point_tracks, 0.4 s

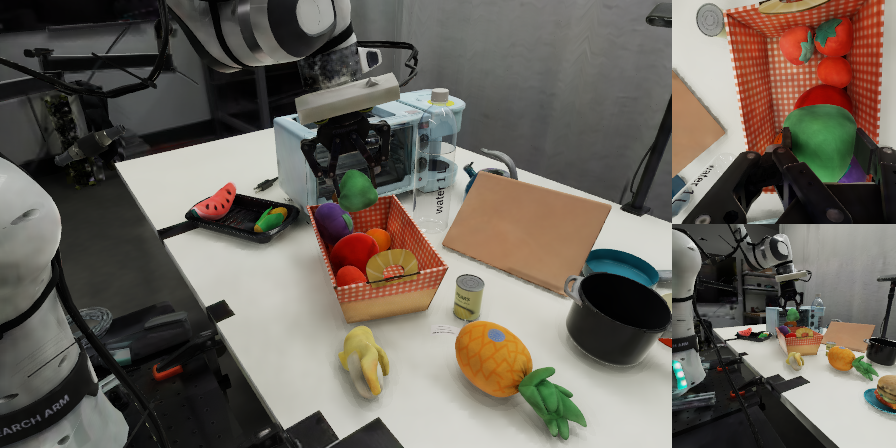R 32 -60 724, 21 85 47, -97 24 1, 55. Camera 497, -4 -87 -50
0: (340.2, 115.5, 0.667)
1: (378.0, 181.7, 0.723)
2: (332.9, 192.7, 0.724)

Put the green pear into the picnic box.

0: (368.6, 146.6, 0.671)
1: (395.7, 211.8, 0.727)
2: (374.7, 216.7, 0.731)
